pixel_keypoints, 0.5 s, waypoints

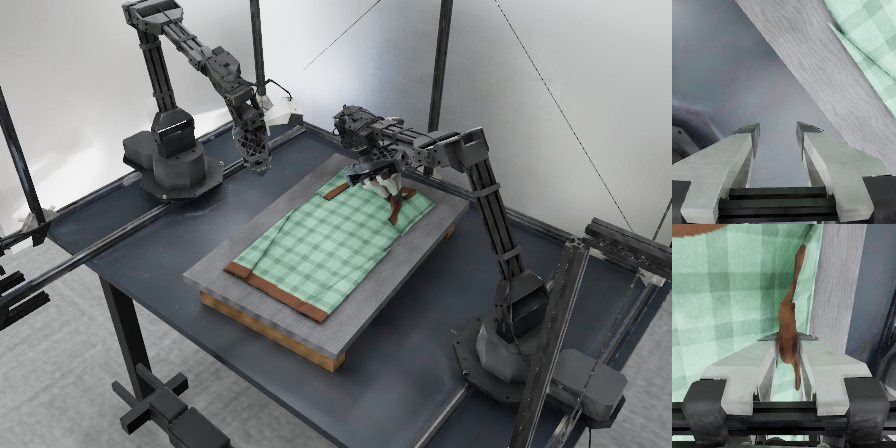R 131 -56 1460, 50 79 36, 72 -15 -68, 12. L -175 -123 1460, 11 66 74, 29 70 -66, 28. Camera 989, 0 -79 -62

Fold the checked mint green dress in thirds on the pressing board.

R533390497550459501567454494 L375388480393466471397442477
